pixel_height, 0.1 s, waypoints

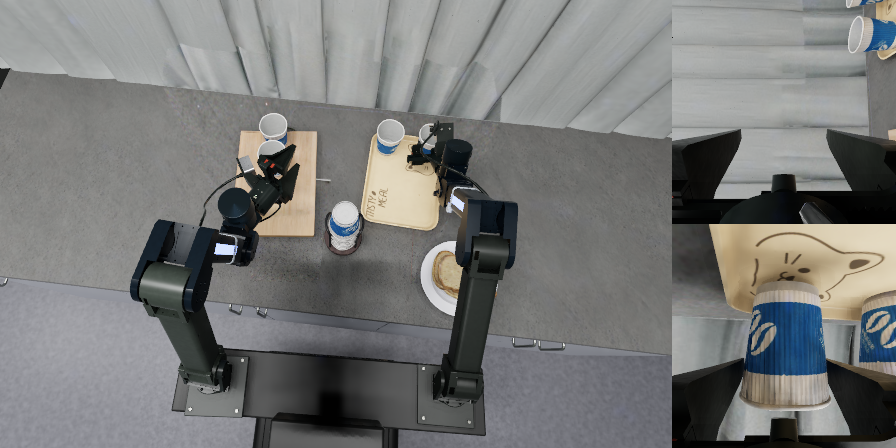R 282 926 565, -6 50 86, -100 0 -7, 71. L -86 747 412, 56 0 83, 1 100 -1, 82. Camera 1002, 1 94 33, 100 -1 0

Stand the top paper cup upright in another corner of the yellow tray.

R432144070500500500498 L294160255500499500502
